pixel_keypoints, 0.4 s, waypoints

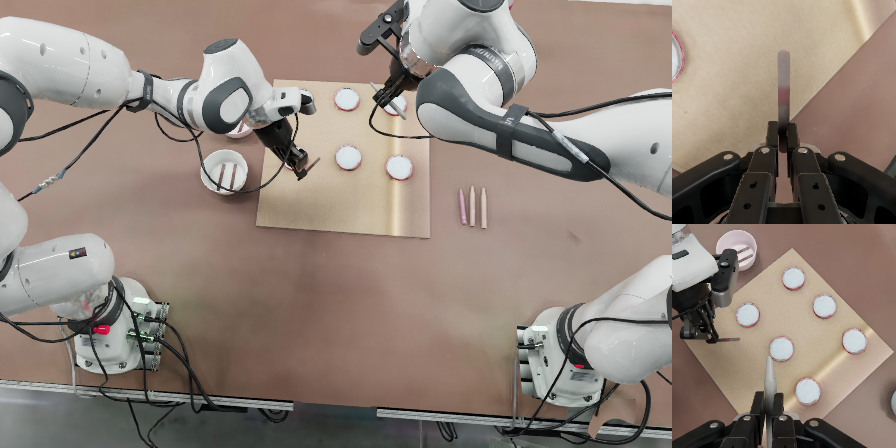R 99 -246 951, -22 12 97, 67 -70 24, 9. L -85 -122 1171, 37 61 70, 65 37 -66, 7. Camera 1206, 1 -32 -95

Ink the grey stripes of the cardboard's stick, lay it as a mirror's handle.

R574271500548315501554305499 L444398513458439538451437526
